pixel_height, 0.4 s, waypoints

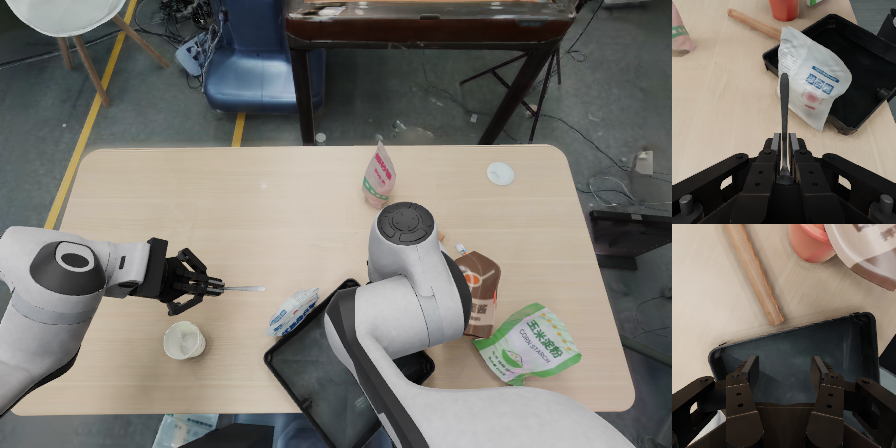R 103 738 143, 6 99 -10, 49 -12 -86, 46. L -246 723 166, 69 72 1, 0 1 -100, 8. Camera 903, 0 92 39, 100 0 0

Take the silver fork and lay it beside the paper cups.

R399289097496461496501 L195284077499501500493
